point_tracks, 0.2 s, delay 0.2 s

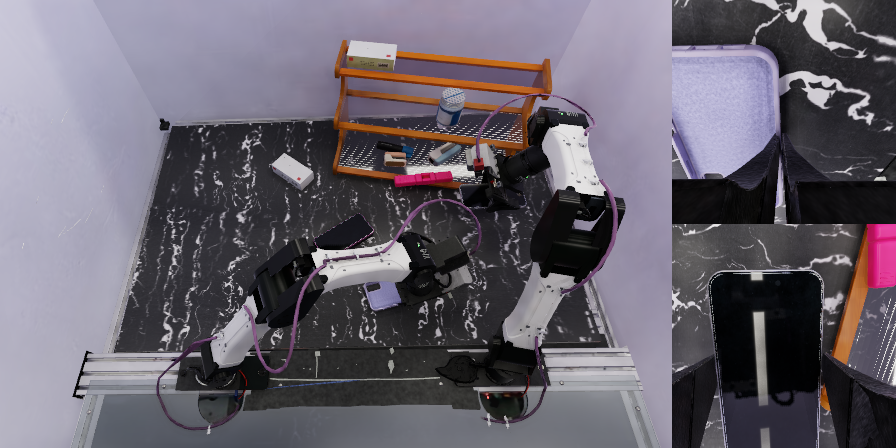R 360 -69 967, -54 37 76, 1 -90 44, 74. L 171 180 955, 26 43 86, 27 83 -49, 1. Camera 940, -4 -50 -86
0: (532.7, 171.4, 0.876)
1: (490.1, 212.2, 0.946)
2: (484.2, 178.1, 0.987)
10: (402.9, 285.0, 0.852)
11: (410.3, 304.7, 0.950)
12: (407.0, 296.3, 0.961)

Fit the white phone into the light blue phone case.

0: (532.7, 171.4, 0.876)
1: (489.7, 210.1, 0.949)
2: (484.4, 180.0, 0.985)
10: (402.7, 284.8, 0.853)
11: (412.3, 308.5, 0.946)
12: (405.7, 291.4, 0.968)
